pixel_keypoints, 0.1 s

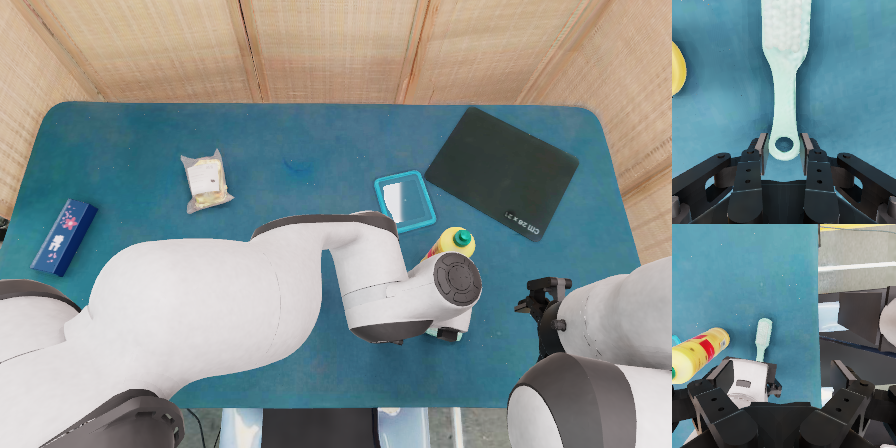R 250 159 538, -3 36 93, -9 93 -36, 85. L 111 178 815, -13 34 93, -25 90 -36, 28. Camera 860, 2 -35 -94

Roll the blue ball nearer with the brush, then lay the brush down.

L576615527556635530558621517
